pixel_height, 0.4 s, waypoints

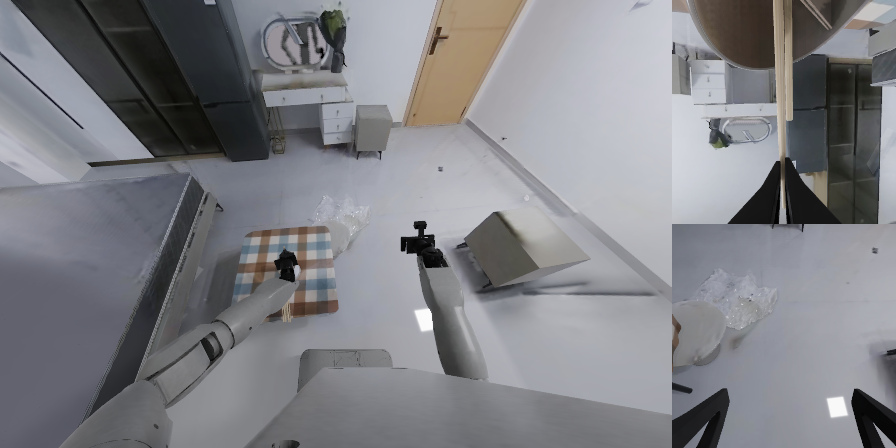R 352 734 434, 8 62 78, 99 -12 0, 89. L -263 890 445, -29 36 89, -95 -1 -31, 3. Base. Camera 1152, 0 82 57, 100 0 0

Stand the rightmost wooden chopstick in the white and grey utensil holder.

R413238418 L287255230499500500497 B500500500
